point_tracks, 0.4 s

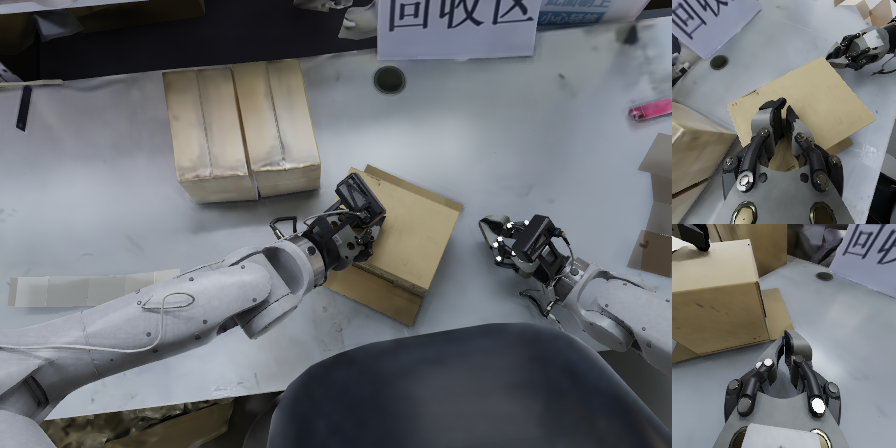R 249 0 935, -75 -54 37, 63 -75 18, 0. L 63 -8 858, 68 -39 62, 60 78 -17, 0. Camera 969, 0 -23 -97
0: (546.4, 264.5, 0.891)
1: (479.6, 228.5, 0.934)
2: (486.5, 219.6, 0.937)
10: (322.7, 251.6, 0.784)
11: (380.6, 224.0, 0.856)
12: (372.7, 214.0, 0.860)

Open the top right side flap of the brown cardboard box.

0: (548.2, 278.1, 0.888)
1: (481.0, 241.7, 0.932)
2: (487.9, 232.7, 0.936)
10: (338.8, 257.6, 0.775)
11: (396.4, 229.2, 0.846)
12: (388.4, 219.0, 0.850)
